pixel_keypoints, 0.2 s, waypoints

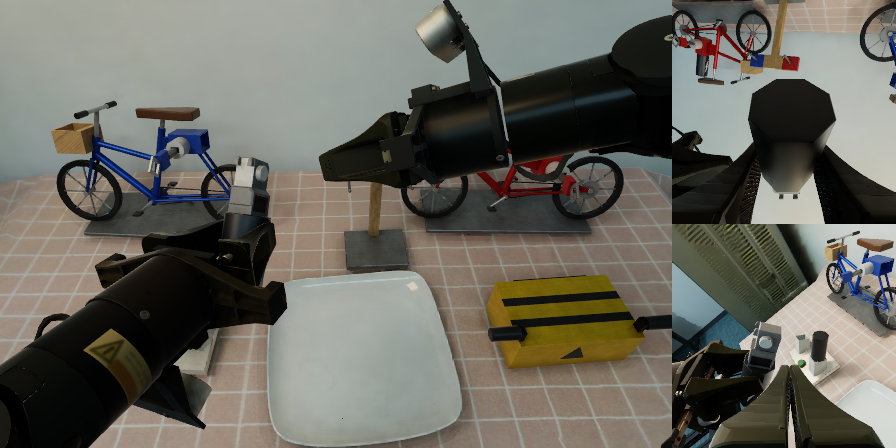R 2 -50 351, -89 15 42, 38 -24 89, 0. L -78 13 353, 38 -42 82, -92 -12 36, 36. Camera 541, -2 -70 -72

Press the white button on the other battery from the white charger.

R656356478492412463501408466 L293661501396521482416526519
